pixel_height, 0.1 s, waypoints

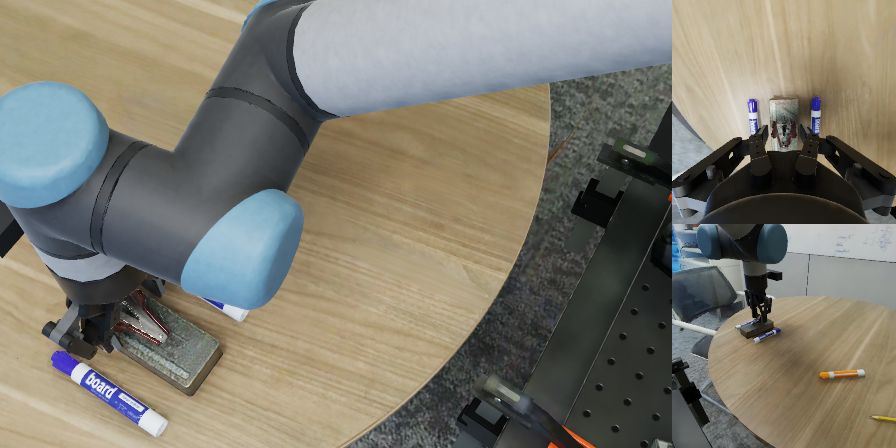R -177 796 300, 0 100 0, 55 0 84, 51. Camera 855, 0 90 43, 100 0 0

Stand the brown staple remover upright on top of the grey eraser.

R131311058500499500501
